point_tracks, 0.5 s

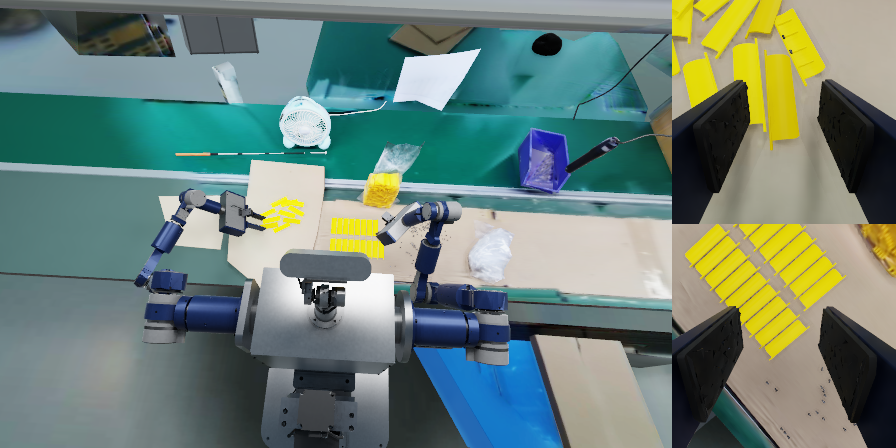R 170 23 1252, -28 19 94, 69 -64 34, 44. L -294 -3 1392, 67 27 69, 11 88 -46, 40. Camera 1278, 1 -46 -89
0: (399.2, 224.2, 1.139)
1: (378.1, 236.6, 1.242)
2: (389.9, 224.8, 1.263)
10: (235.0, 214.4, 1.309)
11: (261.6, 230.0, 1.378)
12: (261.3, 216.7, 1.405)

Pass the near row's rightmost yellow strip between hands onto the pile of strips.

0: (399.2, 224.2, 1.139)
1: (378.2, 236.5, 1.242)
2: (389.7, 224.8, 1.263)
10: (218.1, 205.4, 1.237)
11: (247.1, 222.2, 1.306)
12: (247.0, 208.1, 1.334)
